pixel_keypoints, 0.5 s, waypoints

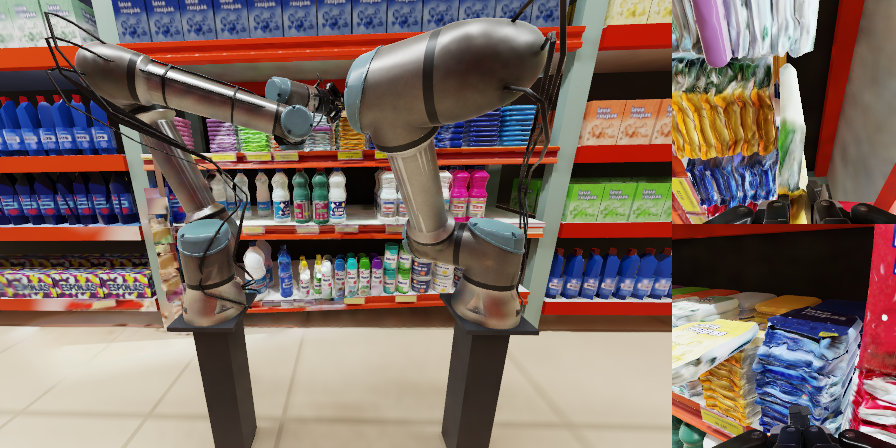R 253 -441 901, -41 13 90, 90 -12 42, 0. L 29 -433 896, 63 -23 74, -2 -96 -28, 14. Camera -49, -2 -97 -25

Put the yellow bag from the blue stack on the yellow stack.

R592292500564323497571323502 L487323549508325547508333542
